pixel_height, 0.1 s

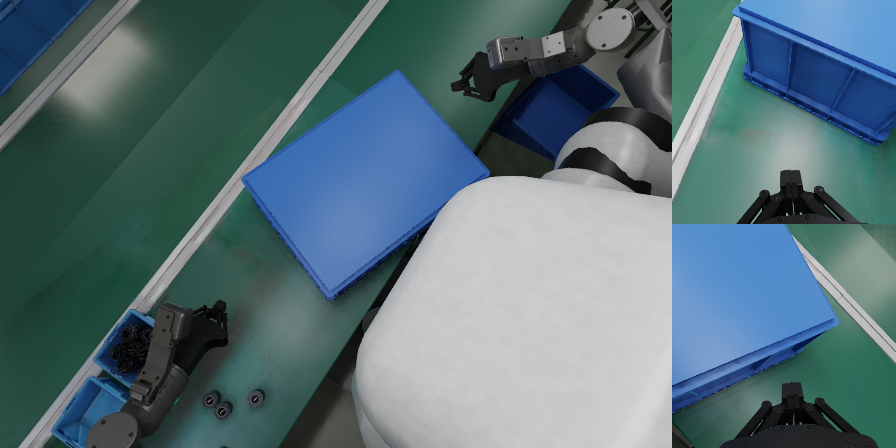R 235 696 431, -74 67 6, -21 -31 93, 0. L -205 721 12, 31 62 72, 94 -8 -33, 0. Camera 889, 0 98 22, 100 0 0

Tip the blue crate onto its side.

R469099177502492495500 L238300161500514499500
